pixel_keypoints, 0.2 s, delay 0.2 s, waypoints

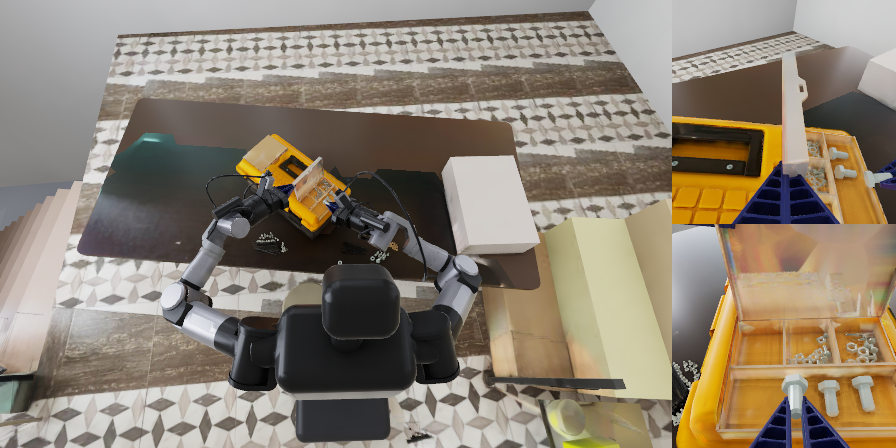R -28 -75 1227, -70 -37 61, 64 -70 31, 9. L -155 -142 1174, 65 -55 53, 76 54 -37, 2. Camera 1336, 1 -40 -92

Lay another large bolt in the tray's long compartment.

R511487529487472525490468522 L433467501459443502457441499
